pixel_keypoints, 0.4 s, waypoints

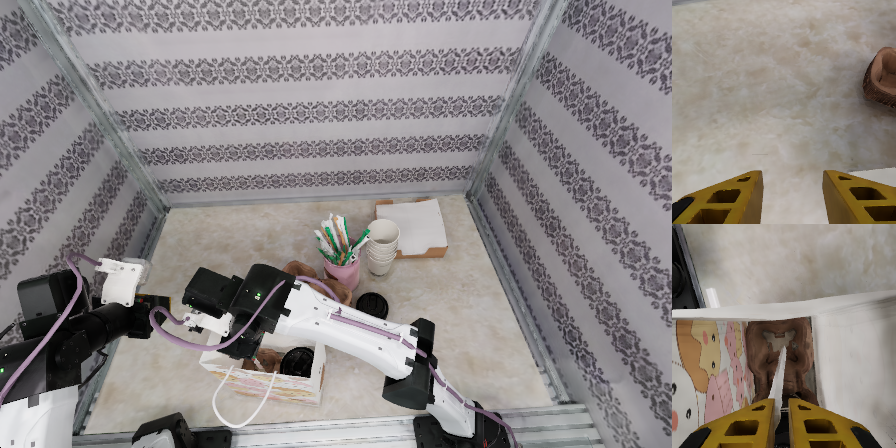R -183 224 605, -34 53 77, 21 -76 62, 5. L -350 149 601, 10 -8 99, 99 8 -9, 30. Camera 849, -2 -63 -77

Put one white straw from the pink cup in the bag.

R414646504406681507409666501 L268653500333617499307613500
